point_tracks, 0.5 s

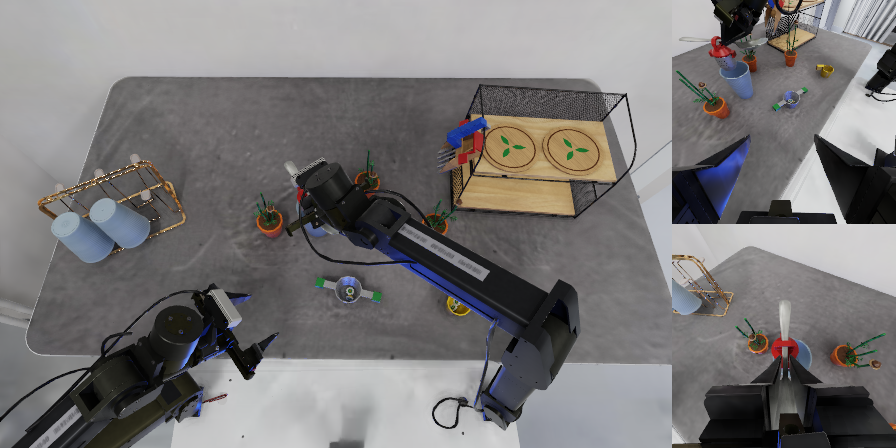R -42 -47 783, -40 -22 89, 84 -48 25, 8. L -137 165 711, 62 -17 77, 62 70 -35, 84. Camera 887, -1 -41 -91
0: (339.4, 212.2, 0.677)
1: (308.3, 203.4, 0.780)
2: (320.6, 196.6, 0.787)
10: (198.2, 344.3, 0.619)
11: (274.9, 341.2, 0.693)
12: (242.3, 294.8, 0.729)

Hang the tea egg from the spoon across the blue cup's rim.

0: (338.5, 208.9, 0.683)
1: (311.2, 197.7, 0.788)
2: (320.1, 193.3, 0.792)
10: (198.2, 344.4, 0.619)
11: (275.0, 341.4, 0.692)
12: (242.2, 294.7, 0.729)
